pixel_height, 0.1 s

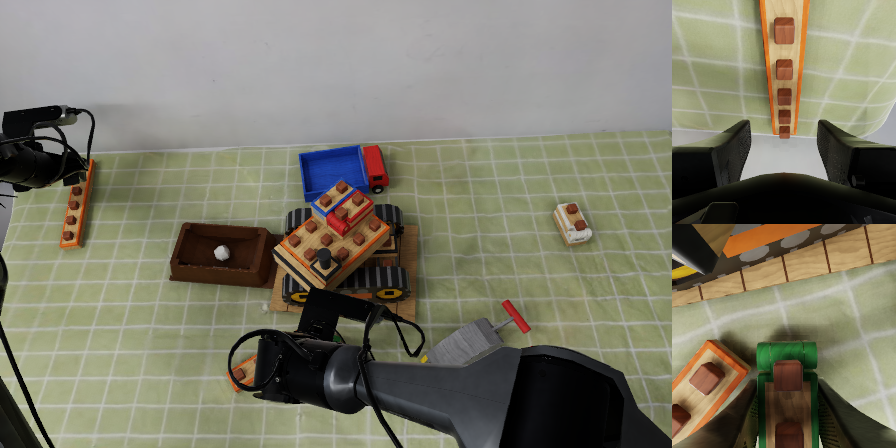R -54 688 217, 9 94 33, 95 1 -30, 31. L -507 645 526, -6 87 49, -99 0 -12, 54. Camera 711, -4 84 54, 100 5 0

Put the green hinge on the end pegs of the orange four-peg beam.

R324356023500500500489 L063176067500500500501
